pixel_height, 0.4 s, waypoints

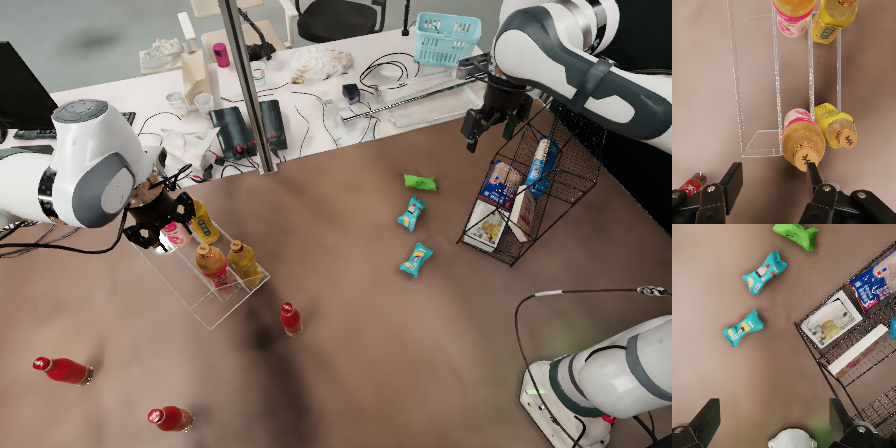R 345 597 583, 8 99 -15, 93 -2 36, 88. L -350 686 391, 1 100 -1, 71 0 70, 57. Camera 1047, 0 85 53, 100 0 0

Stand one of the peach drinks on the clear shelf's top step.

L196239334502496501499
